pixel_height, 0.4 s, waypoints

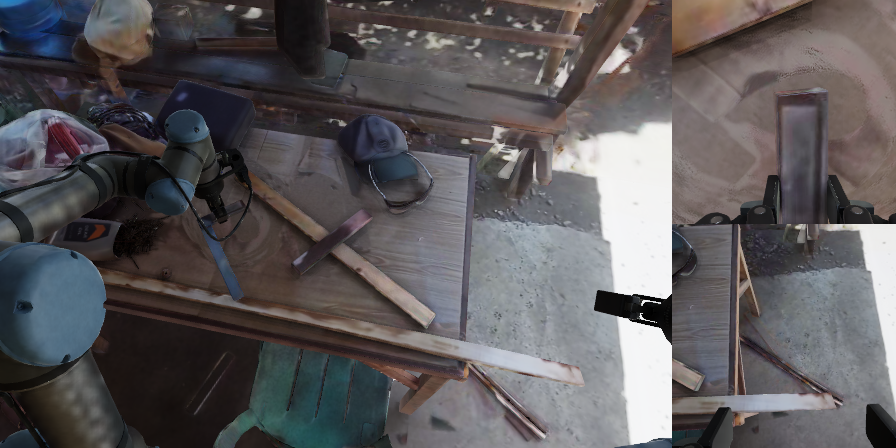R 412 573 210, 12 89 44, 97 -2 -23, 87. L -289 918 583, 0 100 0, 48 0 -88, 32. Camera 992, 0 86 52, 100 0 0

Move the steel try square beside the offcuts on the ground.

L210213069500439500468
